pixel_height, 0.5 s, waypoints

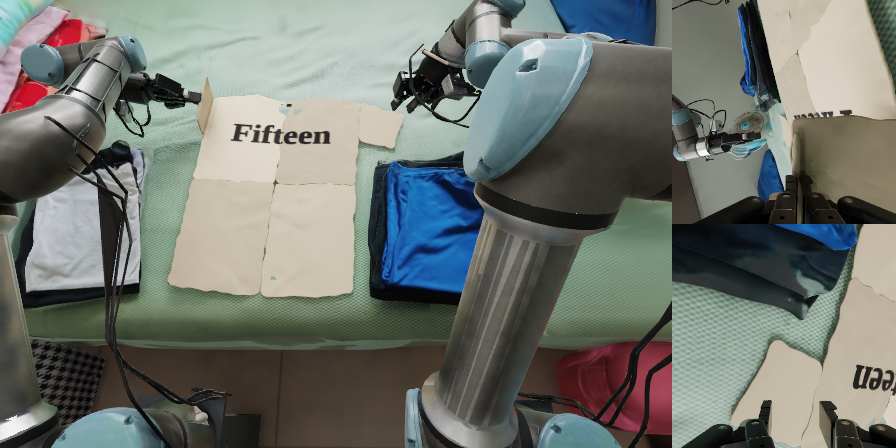R 143 688 658, -46 89 5, -88 -44 -20, 42. L -365 684 693, 97 23 -5, -21 94 28, 6. Camera 802, -2 90 44, 100 3 0

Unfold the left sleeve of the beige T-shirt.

R403106115500499498500 L195098118500500497536
